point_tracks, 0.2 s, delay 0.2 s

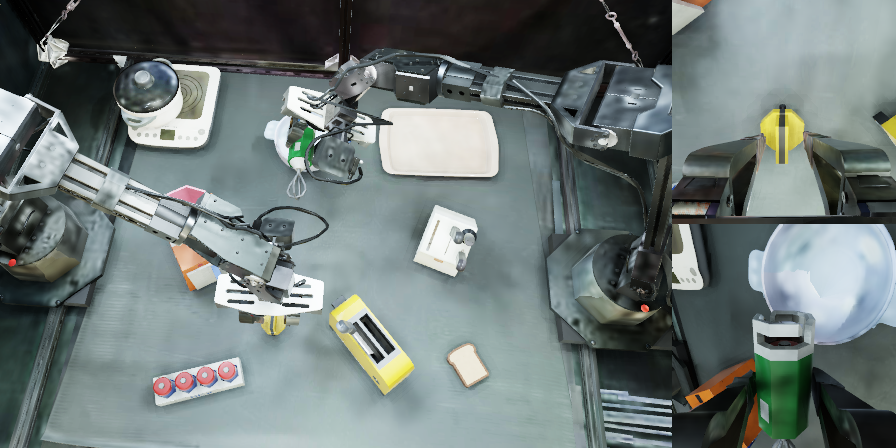R -56 -129 892, -51 40 76, 86 30 42, 38. L -98 149 844, -3 43 90, 100 6 0, 30. Camera 877, 2 -41 -91
0: (339.5, 105.2, 0.801)
1: (286.7, 139.8, 0.880)
2: (317.5, 152.3, 0.904)
10: (266.6, 295.1, 0.736)
11: (289.3, 319.8, 0.845)
12: (257.6, 318.0, 0.844)

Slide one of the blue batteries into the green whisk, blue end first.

0: (341.2, 91.0, 0.817)
1: (297.8, 140.7, 0.890)
2: (308.3, 146.0, 0.897)
10: (258.5, 291.2, 0.694)
11: (285.4, 319.4, 0.800)
12: (251.8, 315.0, 0.803)
